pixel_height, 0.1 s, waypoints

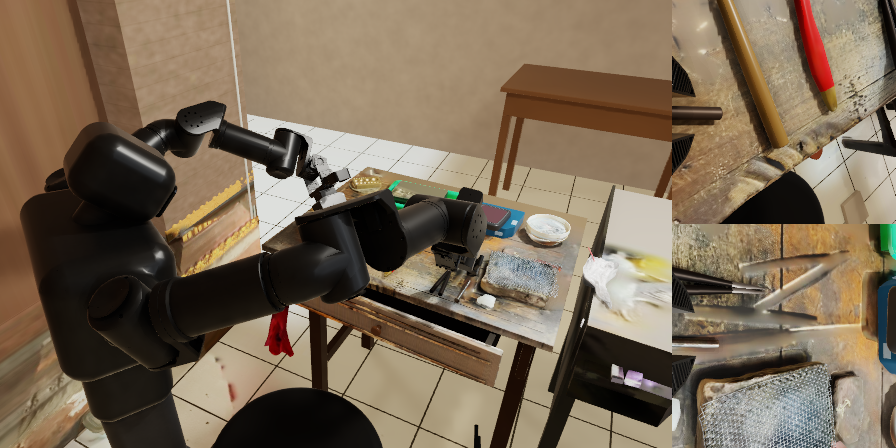R 293 686 905, 31 77 56, 87 0 -49, 27. L 26 749 1092, 38 74 -56, -82 0 -57, 24. Camera 765, 0 53 85, 100 0 0

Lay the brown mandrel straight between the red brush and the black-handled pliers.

R462268078500500499499 L344233051500500500499
